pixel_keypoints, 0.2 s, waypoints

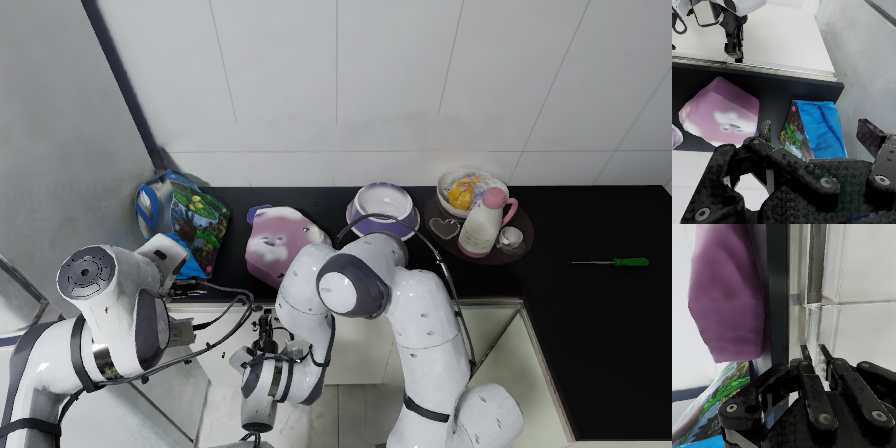R -204 273 1146, -8 -54 84, 2 84 55, 15. L -335 145 800, -9 25 96, -98 14 -12, 88. Camera 1389, 0 -67 -74

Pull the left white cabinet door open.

R429683502432626499433641504
